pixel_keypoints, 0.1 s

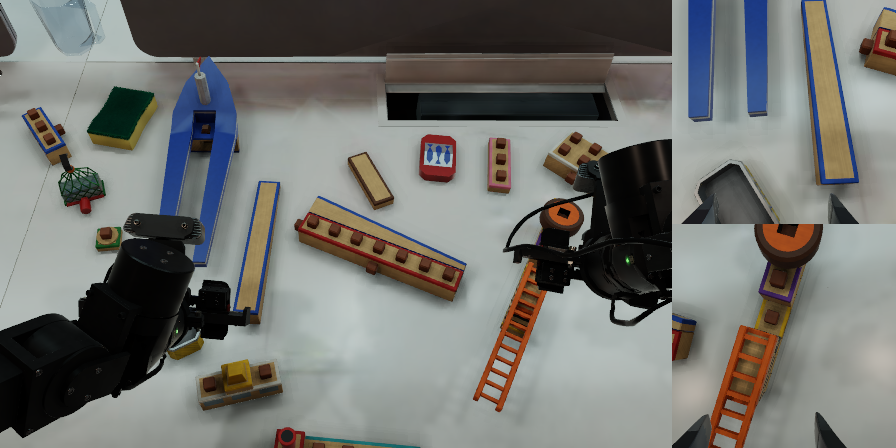R 256 54 660, 1 16 99, 98 17 -4, 51. L -165 75 689, 7 -17 98, 99 8 -6, 52. Camera 719, 0 -57 -82

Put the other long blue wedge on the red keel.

R808565485711562485781571493 L345616527406591526347584524
